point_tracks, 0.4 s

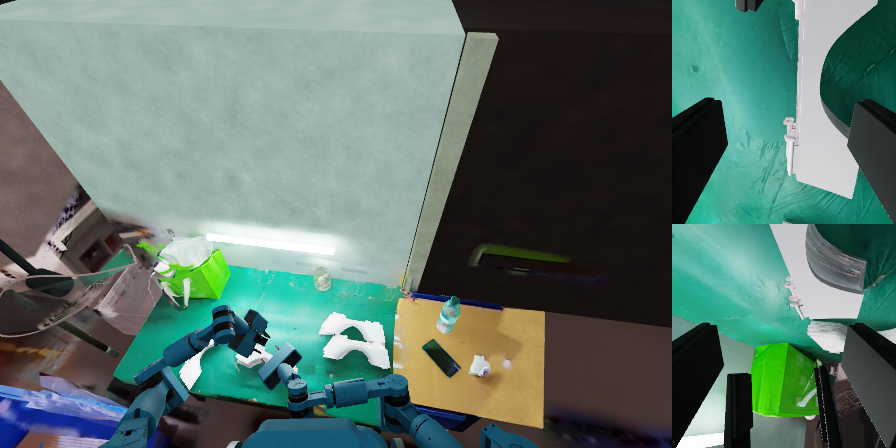R -242 489 1175, -44 6 89, -69 62 -38, 59. L -280 455 1195, 24 61 75, -41 77 -49, 55. Camera 1334, -1 -69 -72
0: (280.3, 366.0, 1.068)
1: (279.1, 346.8, 1.190)
2: (263.0, 363.2, 1.160)
10: (247.9, 332.6, 1.104)
11: (256.9, 353.2, 1.176)
12: (267.4, 334.3, 1.213)

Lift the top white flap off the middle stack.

0: (281.3, 368.0, 1.112)
1: (280.0, 349.2, 1.234)
2: (264.8, 365.0, 1.205)
10: (247.9, 332.7, 1.104)
11: (257.0, 353.2, 1.176)
12: (267.4, 334.5, 1.212)
